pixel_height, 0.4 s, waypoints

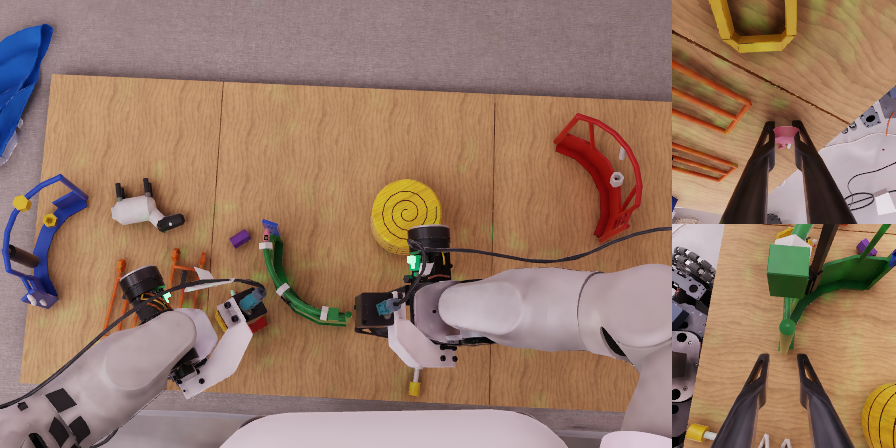R 26 973 77, -72 69 -1, -3 -1 100, 19. L -160 1025 44, -6 100 -4, 48 -1 -88, 14. Camera 1058, 0 98 18, 100 0 0

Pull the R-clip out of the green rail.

R361317084500500500501 L188352032500500499515
